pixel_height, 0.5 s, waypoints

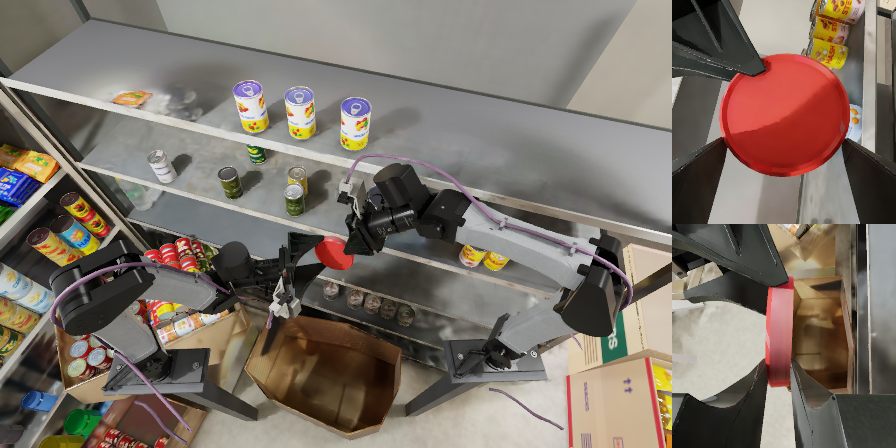R 29 670 385, -79 61 10, 30 23 92, 16. L -33 707 386, 99 -2 12, 5 97 -25, 86. Camera 1199, 0 83 55, 100 0 0

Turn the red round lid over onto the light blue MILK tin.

R349246528500501499484 L320254496501500499501
